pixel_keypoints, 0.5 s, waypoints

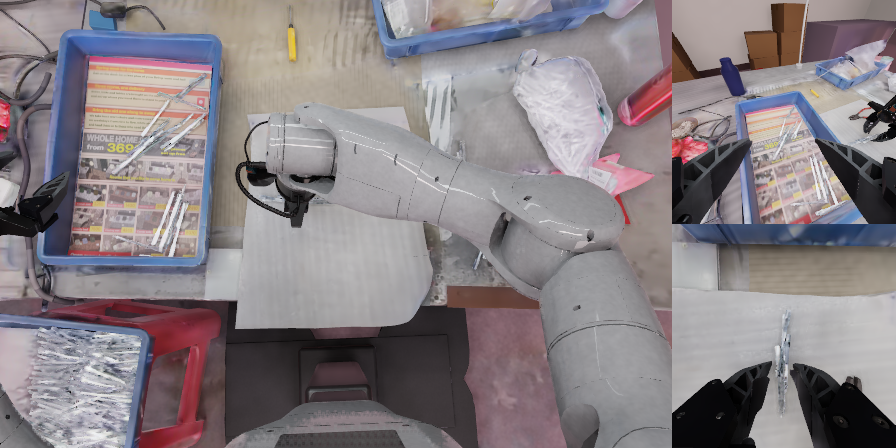R -69 -50 851, -14 20 97, 3 -98 21, 28. L -413 -75 649, 28 -64 71, 94 34 -6, 79. Camera 866, 0 -21 -98

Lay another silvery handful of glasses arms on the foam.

R539432490528486490520443491
